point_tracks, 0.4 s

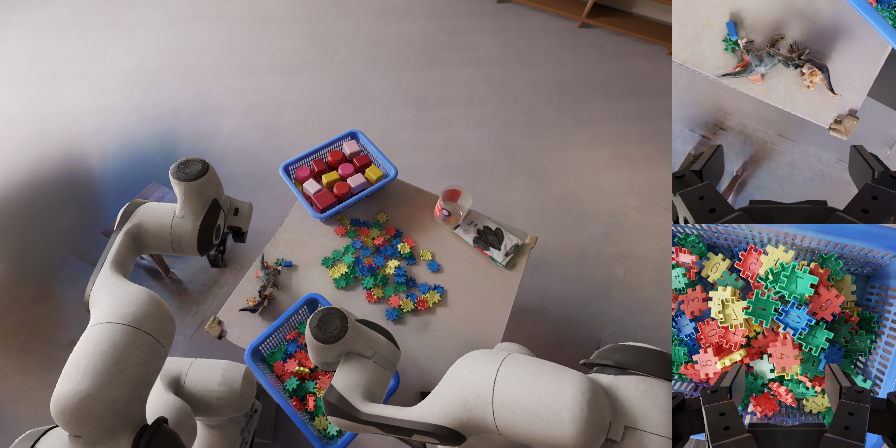R -16 344 976, -1 52 86, 82 50 -29, 56. L -276 61 1014, -3 49 87, -8 87 -49, 85. Camera 1217, 1 -51 -86
0: (329.2, 353.6, 0.873)
1: (316.8, 356.1, 0.987)
2: (342.2, 375.0, 0.965)
10: (216.1, 224.8, 0.910)
11: (222.4, 267.1, 0.988)
12: (231.4, 230.0, 1.040)

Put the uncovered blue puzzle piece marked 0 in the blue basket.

0: (329.6, 353.6, 0.874)
1: (317.1, 355.8, 0.988)
2: (342.4, 374.8, 0.966)
